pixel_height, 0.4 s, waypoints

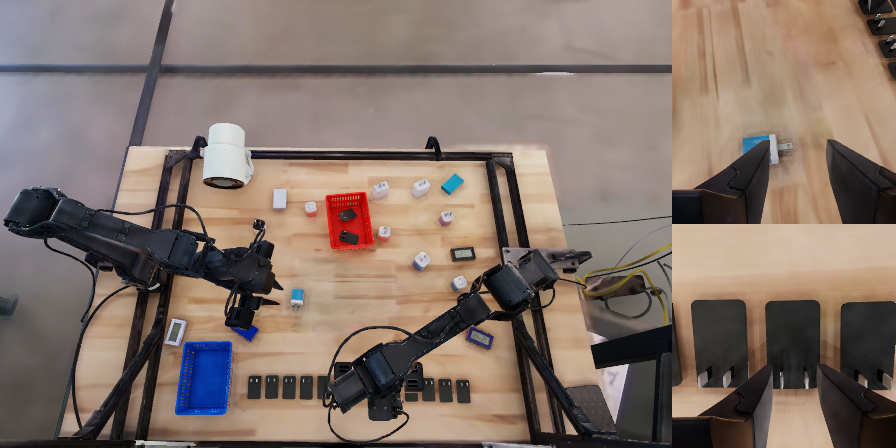R 97 1018 65, 4 100 -6, -100 4 1, 23. L -127 908 234, 65 75 -14, -21 0 -98, 29. Camera 1041, 1 91 41, 100 -1 0

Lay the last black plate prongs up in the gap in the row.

R376381027500501499499 L275295133499499500501
